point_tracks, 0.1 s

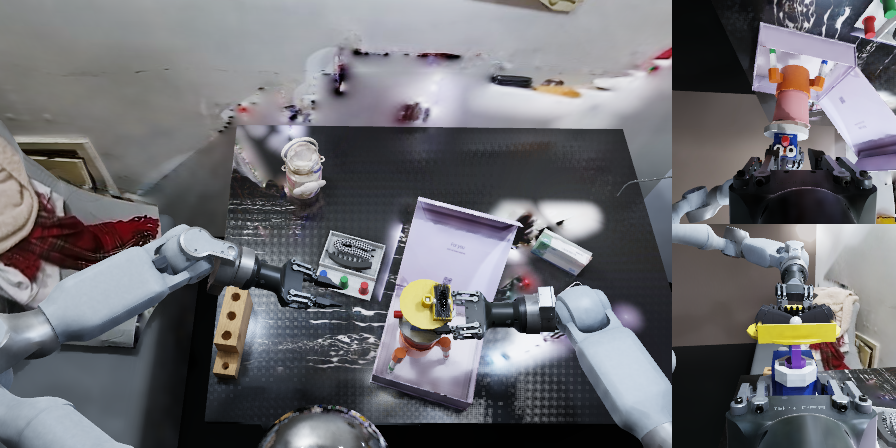R 175 181 1156, -98 4 21, 7 -87 49, 48. L 2 141 1137, 89 29 34, 6 -83 56, 34. Camera 1344, 1 -49 -87
0: (487.0, 314.8, 1.131)
1: (424.5, 331.9, 1.139)
2: (424.3, 299.4, 1.173)
10: (280.1, 280.5, 1.095)
11: (338.0, 284.2, 1.152)
12: (336.4, 309.2, 1.121)

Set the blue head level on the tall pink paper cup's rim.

0: (489.5, 310.9, 1.136)
1: (427.3, 318.0, 1.155)
2: (427.1, 306.0, 1.167)
10: (280.0, 280.3, 1.095)
11: (338.0, 284.2, 1.151)
12: (336.4, 308.9, 1.121)
